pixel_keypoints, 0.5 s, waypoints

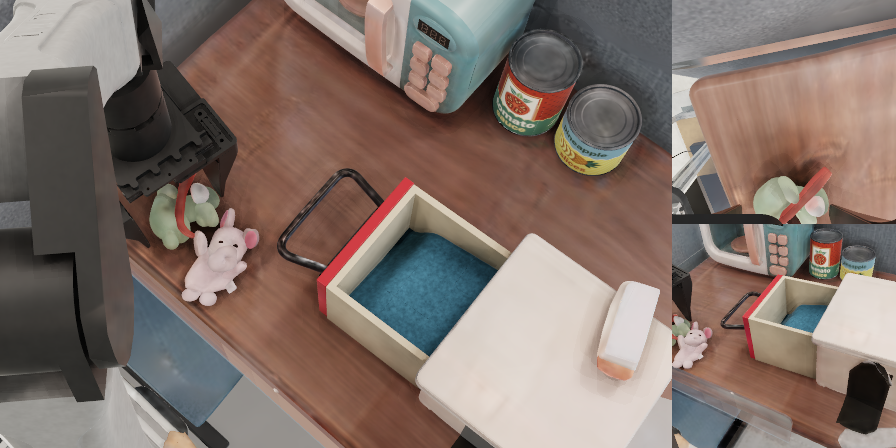R -134 -10 806, -4 35 93, 79 -57 24, 74. Camera 770, 0 -37 -93

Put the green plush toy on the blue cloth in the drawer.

R335411536311536533393452530
